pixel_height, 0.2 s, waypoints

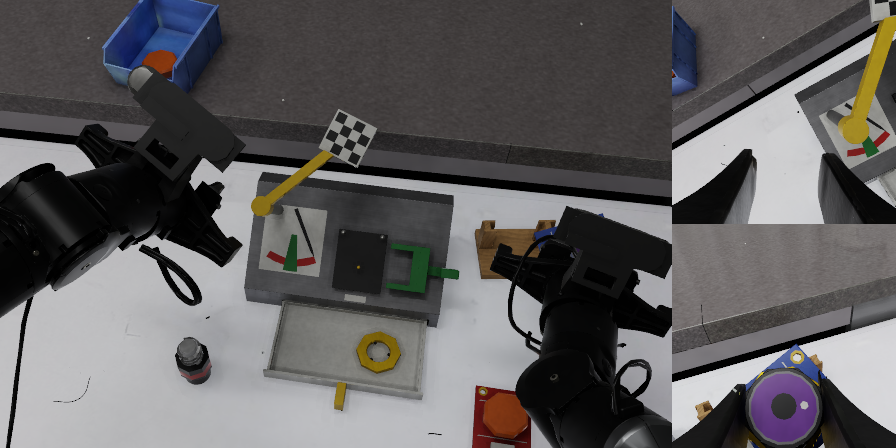R 241 587 391, 35 36 87, 92 7 -40, 34. L -128 518 419, 24 65 72, 77 33 -55, 33. Camera 758, 0 81 58, 100 0 0

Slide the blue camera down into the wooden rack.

R614254139500515503466 L195180240499500500501
